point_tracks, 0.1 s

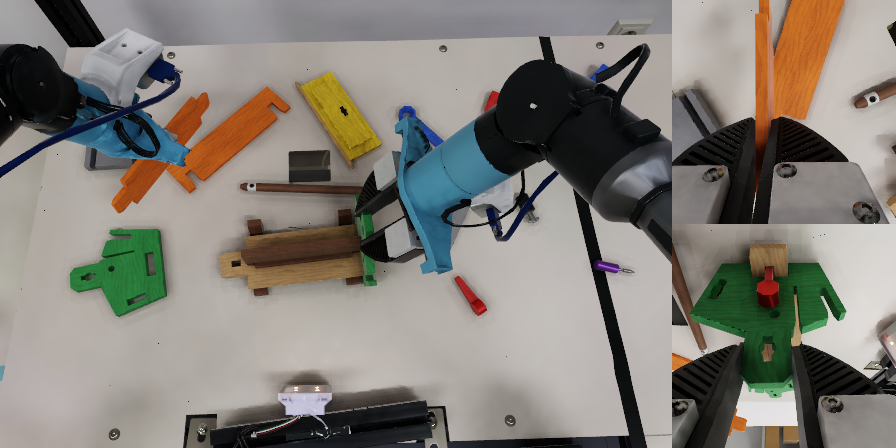R 38 3 541, -50 35 79, 12 93 -34, 32. L -222 -101 605, 15 2 99, 90 41 -15, 7. Camera 619, 0 -34 -94
0: (439.4, 182.6, 0.446)
1: (366.0, 205.7, 0.550)
2: (372.4, 247.9, 0.532)
10: (104.6, 124.0, 0.486)
11: (172.6, 150.0, 0.603)
12: (154.9, 141.9, 0.607)

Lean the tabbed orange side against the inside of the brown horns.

0: (439.4, 182.5, 0.446)
1: (367.9, 218.4, 0.545)
2: (370.4, 234.6, 0.538)
10: (128.0, 135.0, 0.487)
11: (195.5, 167.2, 0.600)
12: (184.6, 158.7, 0.605)
